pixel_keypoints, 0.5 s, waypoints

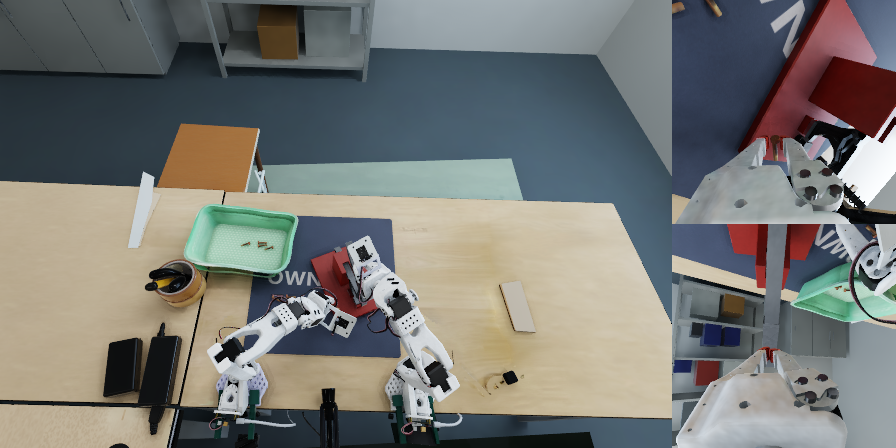R 37 89 733, -44 -36 82, -86 44 -26, 0. L -11 189 838, 43 11 89, 43 -90 -10, 9. Camera 871, 2 -52 -85

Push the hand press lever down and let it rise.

R549608500521559500513566500 L472629515507604496505614500
